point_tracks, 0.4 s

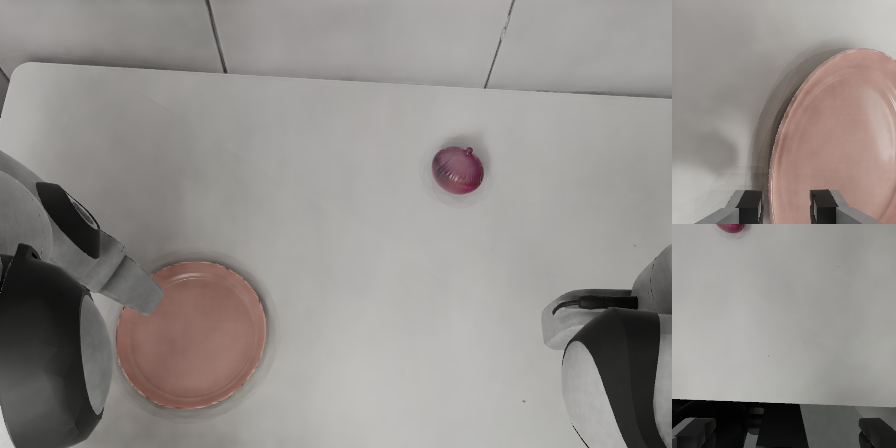R 287 115 722, 1 41 91, 100 2 -2, 78. L -280 95 1005, 38 53 76, 79 24 -56, 25. Camera 1015, 0 -36 -93
0: (689.1, 304.9, 0.613)
1: (585.2, 343.3, 0.723)
2: (688.4, 345.2, 0.721)
10: (67.2, 249.9, 0.914)
11: (136.3, 301.0, 0.992)
12: (114.8, 290.9, 1.017)

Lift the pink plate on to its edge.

0: (689.1, 304.9, 0.613)
1: (585.1, 343.3, 0.723)
2: (688.5, 345.2, 0.721)
10: (74.5, 254.7, 0.936)
11: (141.0, 302.7, 1.016)
12: (122.8, 294.3, 1.038)
